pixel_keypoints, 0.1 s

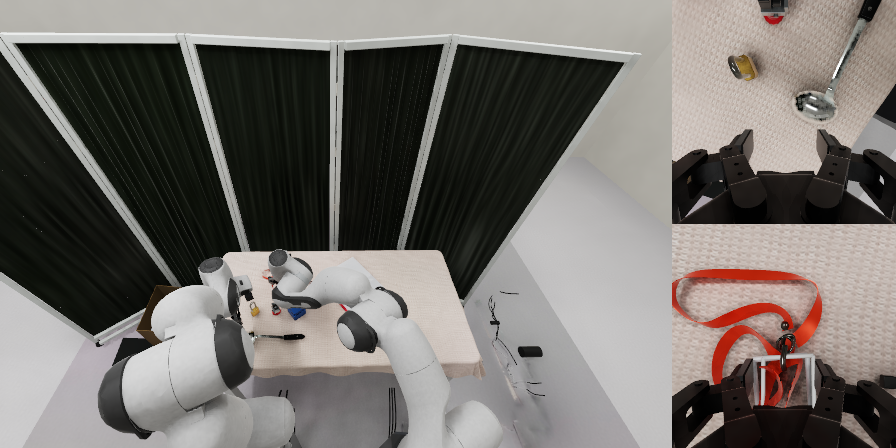R -237 272 1313, -8 46 89, 98 -13 16, 51. L -378 350 1070, -2 70 72, 49 63 -60, 58. Camera 1158, 2 -70 -71

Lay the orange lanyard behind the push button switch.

R448575500446587502453586498 L394613500405651497399622503
